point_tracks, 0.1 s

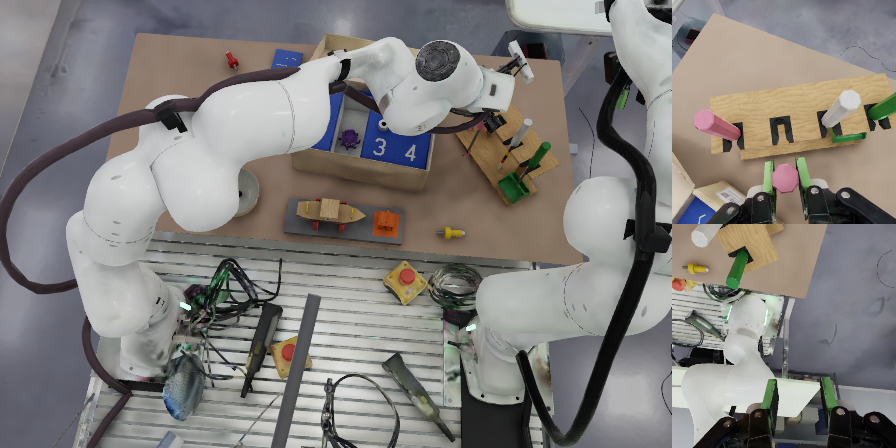R 530 -224 929, 7 77 63, 98 -17 11, 41. L 325 -238 1117, 48 6 88, 46 84 -31, 19. Camera 1162, 1 -37 -93
0: (652.4, 31.6, 0.853)
1: (615.6, 101.5, 0.925)
2: (646.7, 96.5, 0.932)
10: (473.0, 98.7, 1.012)
11: (491.4, 120.9, 1.111)
12: (481.6, 107.1, 1.123)

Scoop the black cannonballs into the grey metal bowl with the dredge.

0: (652.6, 31.6, 0.853)
1: (615.9, 101.4, 0.925)
2: (646.7, 96.4, 0.932)
10: (472.6, 100.9, 1.017)
11: (488.7, 119.2, 1.119)
12: (483.6, 112.0, 1.126)
